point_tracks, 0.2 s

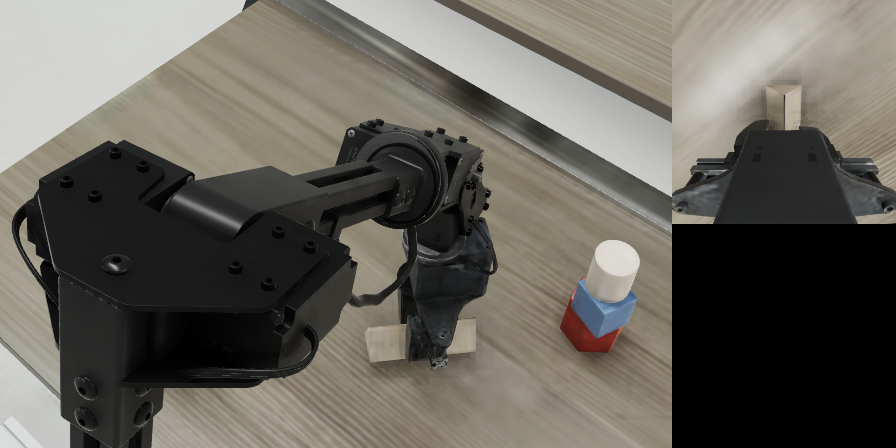R 59 73 680, -1 67 74, 12 74 -66, 22. Camera 595, 0 -65 -76
0: (435.7, 211.5, 0.591)
1: (415.4, 305.1, 0.694)
2: (426.3, 353.8, 0.666)

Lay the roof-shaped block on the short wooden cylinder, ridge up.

0: (469.4, 139.8, 0.546)
1: (445.0, 250.7, 0.649)
2: (456.3, 293.7, 0.626)
